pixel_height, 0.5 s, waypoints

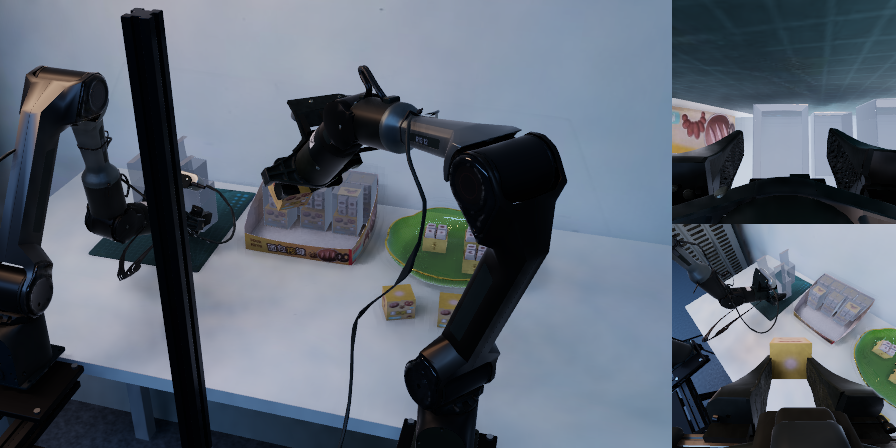R -60 556 1021, -38 74 56, 87 7 50, 39. L -274 764 1300, 41 42 81, -89 0 45, 68. Camera 803, 0 52 86, 100 0 0

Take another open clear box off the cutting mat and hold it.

R295187247500500500490 L193215034499500500492
